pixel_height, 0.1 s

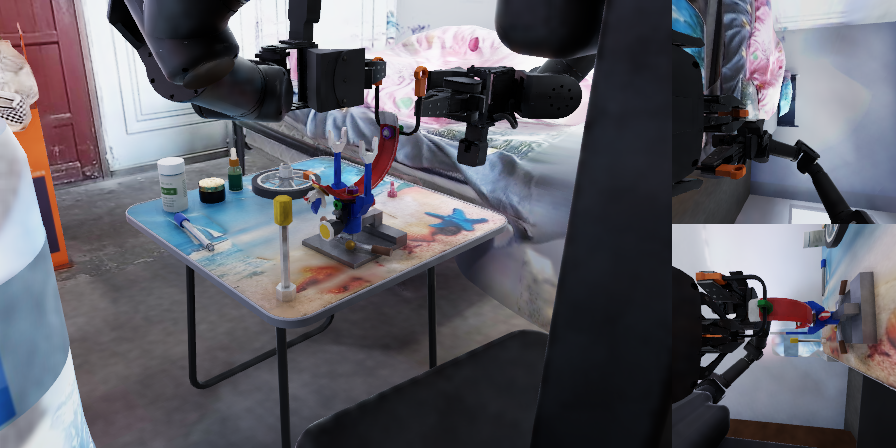R 146 224 990, -75 -2 -66, 66 0 -75, 5. L 68 171 1053, 76 1 65, 66 -1 -76, 12. Camera 461, 0 40 92, 100 0 0

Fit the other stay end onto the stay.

R424108237500500500495 L375072286500500500488
